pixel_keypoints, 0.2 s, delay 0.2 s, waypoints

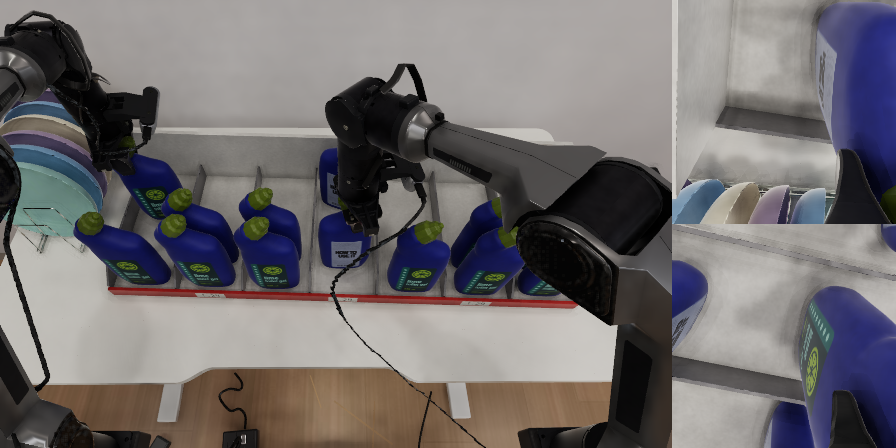R 33 -13 631, 0 51 86, 23 84 -50, 37. L -359 -110 685, -1 50 86, 15 86 -50, 35. Camera 725, 1 -51 -86

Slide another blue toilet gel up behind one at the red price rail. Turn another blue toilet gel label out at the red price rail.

R526403472518469465521485494 L250313476287399495289385470
